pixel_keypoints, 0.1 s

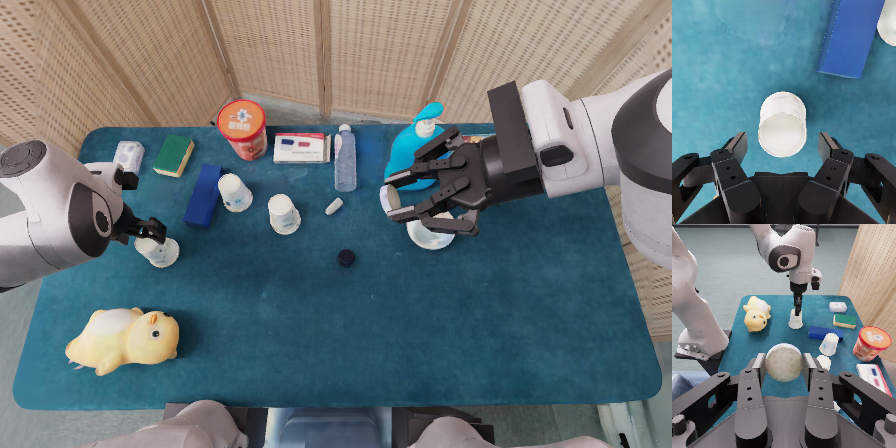R 83 -34 459, -82 22 53, -2 -93 36, 37. L -421 33 787, 1 37 93, 100 -2 0, 72. Camera 849, 0 -37 -93

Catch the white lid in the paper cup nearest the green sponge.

R664417500567484503563435496 L277490509331521507287522508
